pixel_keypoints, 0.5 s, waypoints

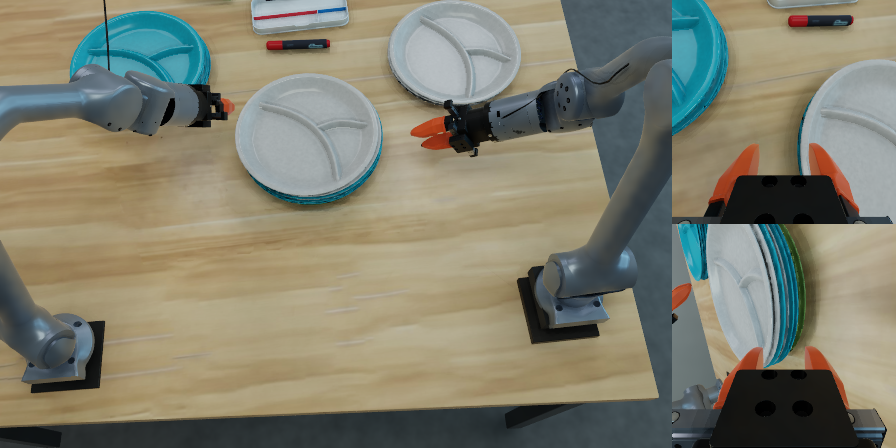R 149 -148 1037, -79 11 61, 59 43 68, 32. L -209 -205 1065, 24 -16 96, 97 6 -24, 41. Camera 999, -2 -41 -91

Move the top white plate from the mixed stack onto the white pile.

R651350500579361502592383498 L374344518420346517386340516
